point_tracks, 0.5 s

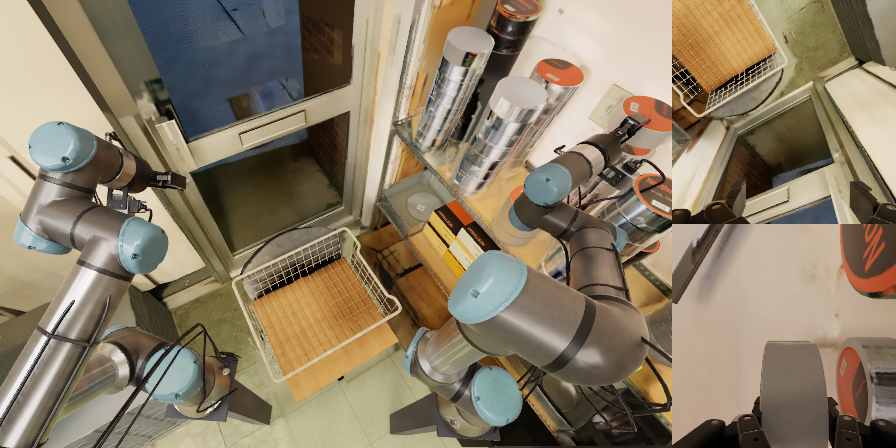R 674 -213 794, 84 -45 30, -2 53 85, 51. L -403 -88 817, -1 8 100, -100 -4 0, 88. Camera 966, 2 -54 -84
0: (601.6, 150.3, 0.758)
1: (646.0, 117.3, 0.764)
2: (622.9, 141.2, 0.824)
10: (133.3, 174.8, 0.697)
11: (139.4, 185.2, 0.817)
12: (185.8, 187.1, 0.817)

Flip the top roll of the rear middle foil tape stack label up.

0: (591.4, 164.4, 0.791)
1: (627.7, 139.1, 0.815)
2: (618.2, 148.8, 0.841)
